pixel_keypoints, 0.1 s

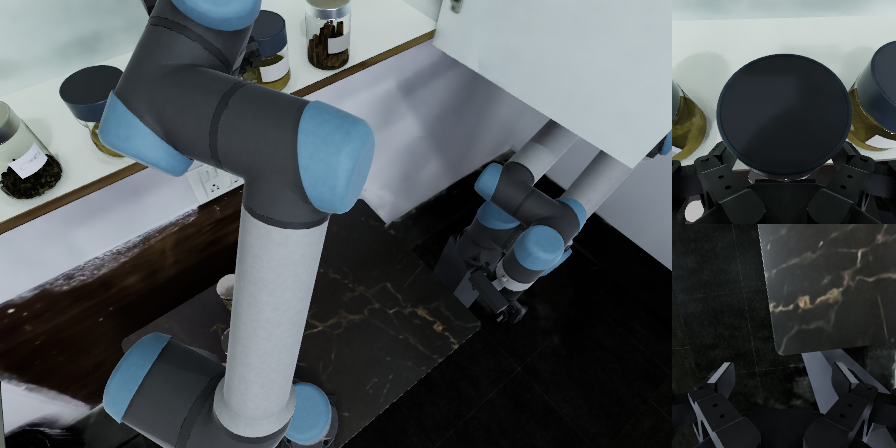R 379 195 958, -1 54 84, -49 -74 47, 85. L -192 -209 574, -34 -5 94, 85 -45 28, 81. Camera 1151, 0 -54 -84

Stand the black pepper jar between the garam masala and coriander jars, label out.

R669587500665643500637591500 L369243518383278504346300521
